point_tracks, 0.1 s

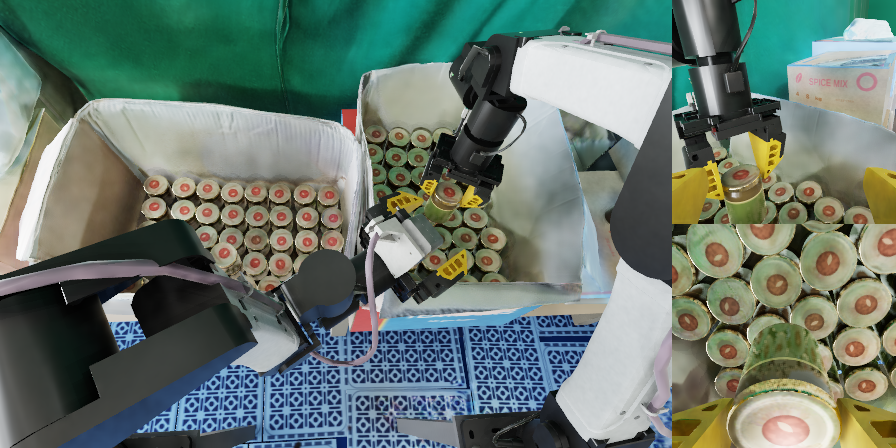R 187 -51 608, -12 56 82, 92 37 -12, 49. L 130 8 478, 83 -51 23, 56 77 -31, 81. Camera 888, 3 -46 -89
0: (480.0, 139.5, 0.510)
1: (428.6, 186.2, 0.612)
2: (468.1, 200.9, 0.604)
10: (360.9, 279.6, 0.451)
11: (460.9, 260.7, 0.463)
12: (411.6, 201.0, 0.493)

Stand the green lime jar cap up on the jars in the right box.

0: (474.0, 129.4, 0.517)
1: (429.0, 176.3, 0.623)
2: (465.0, 185.7, 0.617)
10: (360.9, 279.6, 0.451)
11: (460.8, 260.5, 0.463)
12: (411.7, 201.1, 0.493)
